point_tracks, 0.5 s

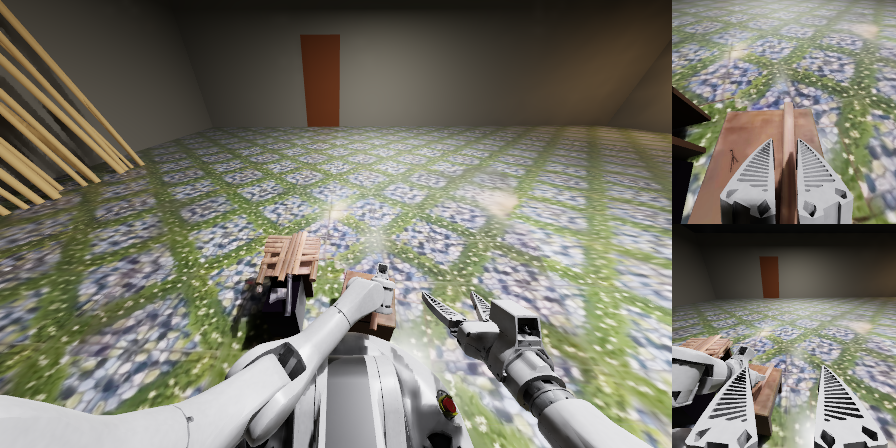R 302 194 504, 2 -21 98, 100 1 -2, 119. L 183 284 828, 18 28 94, 96 16 -23, 41. Base. Camera 987, 0 -81 -59
0: (481.9, 330.7, 0.386)
1: (422.6, 296.0, 0.505)
2: (474.9, 296.6, 0.503)
10: (378.5, 289.9, 0.715)
11: (384.7, 290.1, 0.821)
12: (370.6, 286.8, 0.835)
base: (0.000, 0.000, 0.000)

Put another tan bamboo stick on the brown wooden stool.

0: (481.8, 330.7, 0.387)
1: (422.6, 296.0, 0.505)
2: (474.9, 296.7, 0.503)
10: (361.4, 268.2, 0.689)
11: (369.9, 271.2, 0.796)
12: (355.3, 268.5, 0.809)
